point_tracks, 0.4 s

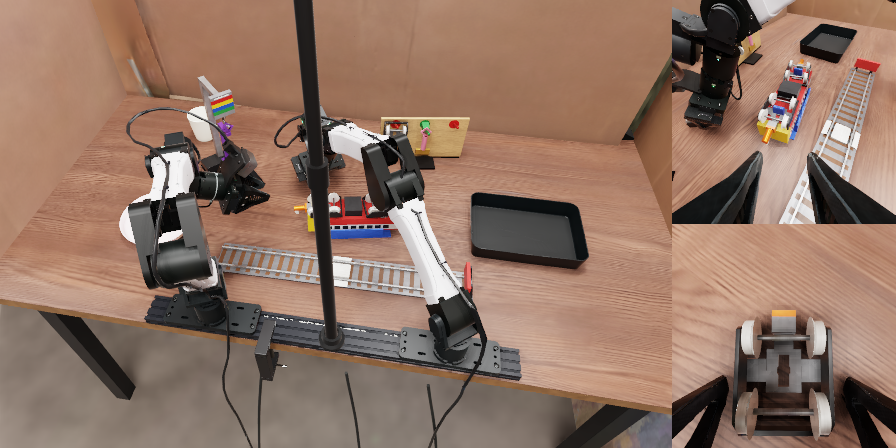R -62 -150 1325, -23 22 95, 90 -33 29, 84. L -161 -71 1025, 83 5 56, 36 71 -60, 32. Camera 919, 0 -66 -75
0: (322.5, 154.8, 1.212)
1: (296.8, 175.9, 1.310)
2: (330.8, 164.9, 1.341)
10: (207.3, 185.7, 0.958)
11: (264.9, 199.4, 1.009)
12: (258.5, 183.2, 1.041)

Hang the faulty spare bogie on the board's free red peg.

0: (322.0, 155.0, 1.212)
1: (296.2, 176.4, 1.310)
2: (330.2, 165.2, 1.341)
10: (207.3, 185.7, 0.958)
11: (264.9, 199.4, 1.009)
12: (258.5, 183.2, 1.040)
